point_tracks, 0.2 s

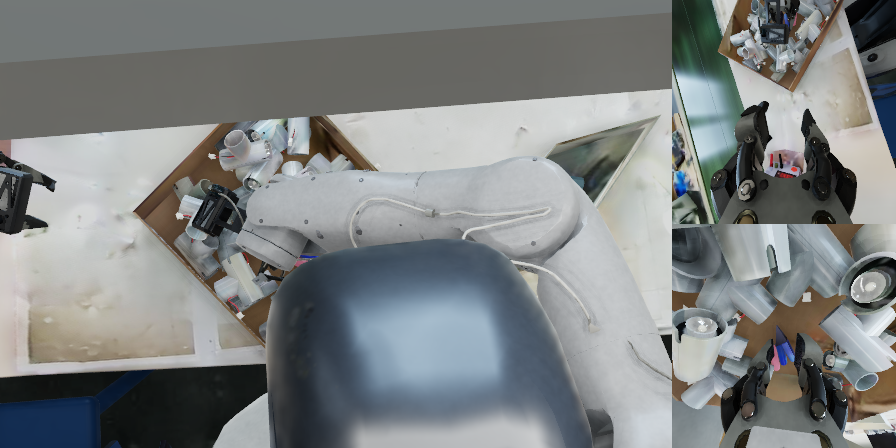R -76 25 1248, -5 11 99, 44 -89 12, 29. L -368 -27 1044, 67 8 74, -23 97 10, 42. Camera 1257, 0 -18 -98
0: (284.5, 232.3, 1.128)
1: (277.6, 255.3, 1.244)
2: (292.5, 225.9, 1.251)
10: (-56.5, 191.8, 0.956)
11: (36.4, 226.0, 1.047)
12: (45.8, 178.1, 1.041)

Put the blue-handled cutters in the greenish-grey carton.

0: (285.1, 233.1, 1.134)
1: (278.1, 256.2, 1.250)
2: (293.1, 226.6, 1.256)
10: (-56.6, 191.8, 0.956)
11: (36.3, 226.1, 1.047)
12: (45.8, 177.9, 1.041)
